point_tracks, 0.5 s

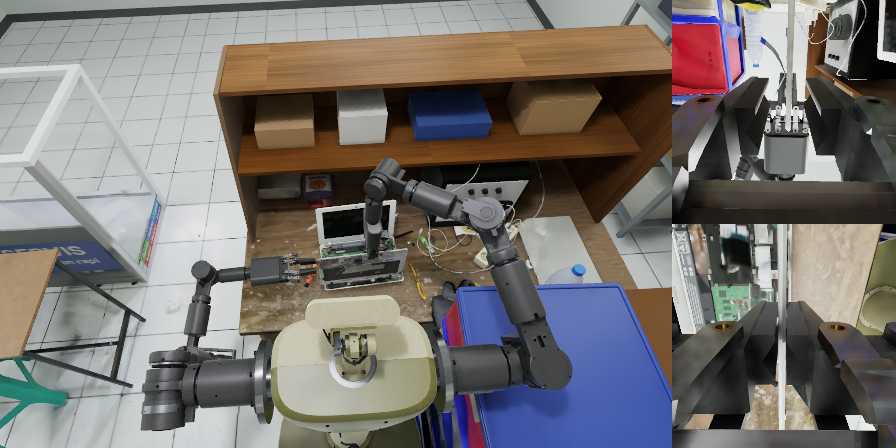R 114 97 1273, 4 55 84, 12 83 -55, 4. L -81 140 1292, 99 -11 4, -11 -82 56, 24. Camera 1349, -2 -56 -83
0: (371.9, 234.3, 1.172)
1: (370.0, 250.3, 1.279)
2: (371.3, 256.7, 1.266)
10: (275.7, 270.0, 1.286)
11: (311.2, 260.1, 1.304)
12: (312.2, 271.8, 1.279)

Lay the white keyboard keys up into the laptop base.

0: (372.0, 234.4, 1.173)
1: (370.3, 250.9, 1.278)
2: (371.3, 256.2, 1.267)
10: (284.1, 268.5, 1.289)
11: (319.7, 262.0, 1.300)
12: (320.2, 267.3, 1.288)
